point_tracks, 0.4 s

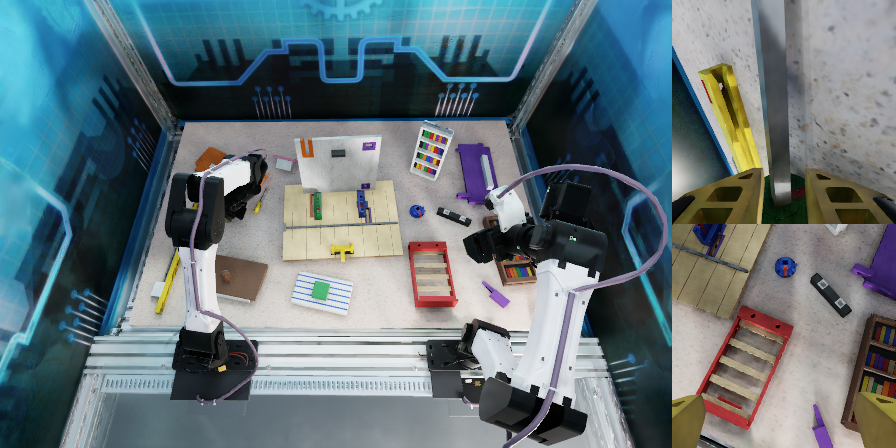R 314 23 767, -22 -7 97, 91 -37 18, 74. L -352 -29 1070, -70 38 61, 70 51 50, 19. Camera 942, -2 -48 -88
0: (529.6, 241.6, 0.650)
1: (468.2, 243.5, 0.758)
2: (505.9, 226.7, 0.775)
10: (237.2, 196.8, 0.998)
11: (220.7, 217.7, 1.080)
12: (209.0, 210.6, 1.061)

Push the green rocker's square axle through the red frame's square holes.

0: (529.6, 241.5, 0.650)
1: (468.0, 243.5, 0.758)
2: (506.1, 226.5, 0.775)
10: (242.4, 186.8, 0.968)
11: (225.4, 208.0, 1.052)
12: (213.2, 200.6, 1.032)
